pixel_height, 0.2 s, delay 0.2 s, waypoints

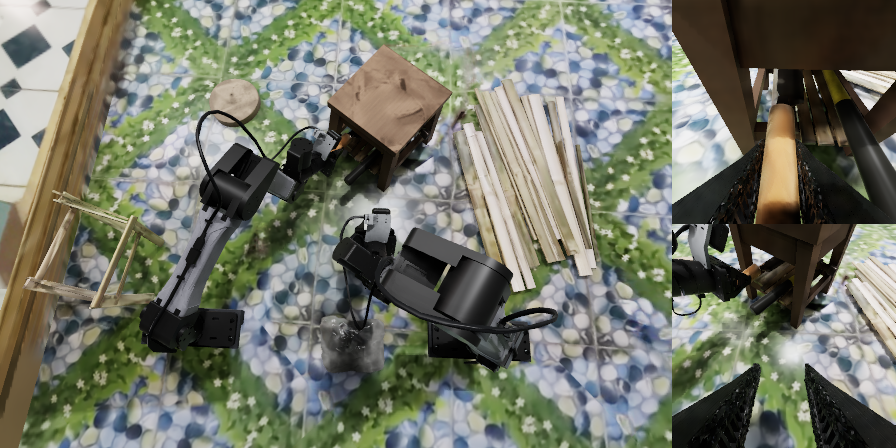R 81 788 176, 6 65 76, 100 -1 -7, 49. L -15 866 440, 61 44 66, 74 -2 -67, 32. Camera 1005, -2 97 22, 100 2 0

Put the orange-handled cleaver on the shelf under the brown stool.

R373226217500500500501 L340146119494497502468
